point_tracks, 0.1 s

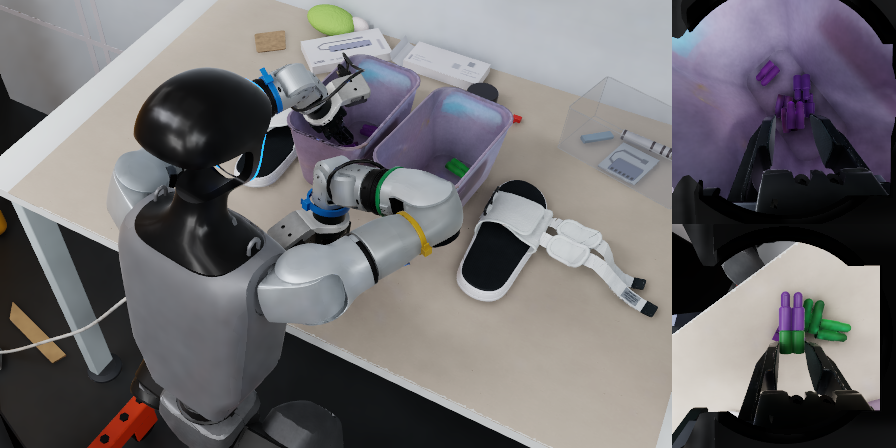R -22 66 1144, -11 77 63, -52 -58 62, 29. L 15 -166 1310, 43 30 85, 39 79 -48, 39. Camera 929, 0 -68 -74
0: (330.4, 205.8, 1.069)
1: (330.2, 275.6, 1.129)
2: (314.4, 256.5, 1.159)
10: (314.0, 101.9, 1.207)
11: (350.7, 143.8, 1.295)
12: (337.9, 119.9, 1.324)

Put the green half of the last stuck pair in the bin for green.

0: (338.8, 192.4, 1.054)
1: (327.4, 256.3, 1.125)
2: (321.8, 247.7, 1.138)
10: (303.1, 79.2, 1.163)
11: (356.1, 123.4, 1.226)
12: (347.9, 99.4, 1.261)
